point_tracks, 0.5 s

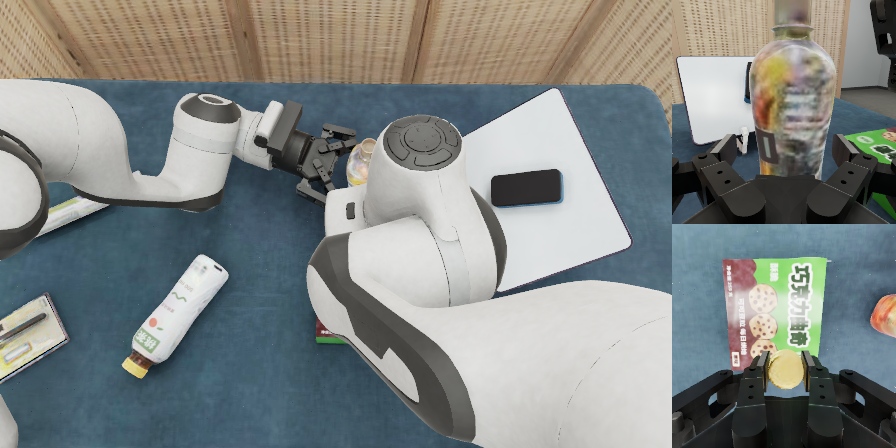R 74 63 739, 0 42 91, 1 -91 42, 28. L 48 -80 853, 94 34 -5, -34 87 -36, 85. Camera 863, 1 -38 -92
0: (395.4, 234.4, 0.630)
1: (386.9, 282.2, 0.729)
2: (385.7, 251.5, 0.749)
10: (298.1, 153.5, 0.859)
11: (353.9, 203.6, 0.834)
12: (373.5, 152.0, 0.872)

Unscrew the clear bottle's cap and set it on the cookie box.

0: (394.5, 264.3, 0.681)
1: (385.7, 294.0, 0.788)
2: (385.5, 281.7, 0.796)
10: (240.7, 148.8, 0.833)
11: (299.9, 198.5, 0.816)
12: (318.0, 147.7, 0.863)
